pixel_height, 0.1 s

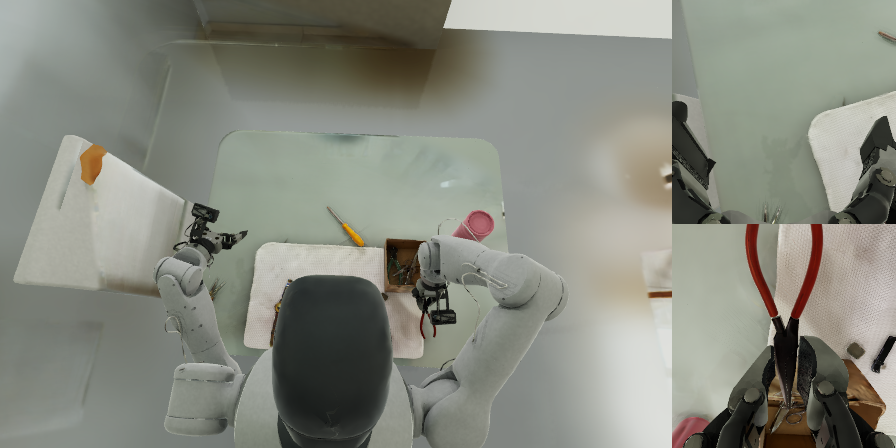R 277 1226 196, 1 93 -38, -100 -2 -7, 18. L -331 1116 417, 28 56 78, 94 -2 -33, 121. Camera 1336, 0 94 35, 100 0 0

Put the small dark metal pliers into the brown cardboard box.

R418286131506486505482
